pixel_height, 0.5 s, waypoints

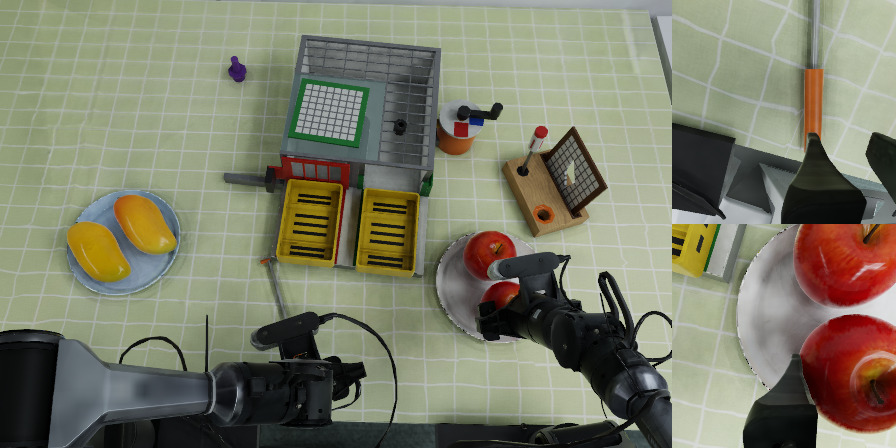R 259 799 195, -8 92 38, 98 1 18, 75. L -33 794 86, 0 99 15, 96 -4 28, 39. Camera 850, 0 92 38, 100 0 0

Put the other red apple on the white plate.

R509308049500500500489 L341350072510531481501
